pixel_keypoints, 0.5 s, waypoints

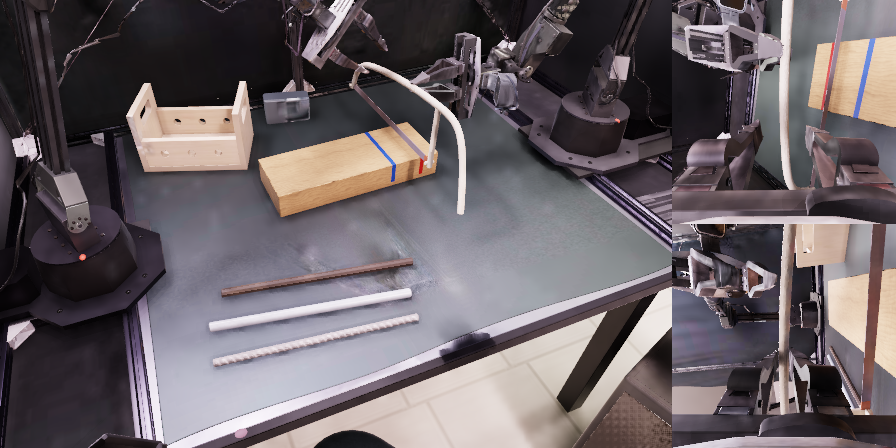R 142 -243 878, -91 27 -30, 5 80 60, 11. L 66 -302 906, 71 38 59, -58 79 20, 42. Camera 596, -1 -73 -68

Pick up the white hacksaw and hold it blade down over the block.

R636279501580294509580310502 L493203512530282511549244512
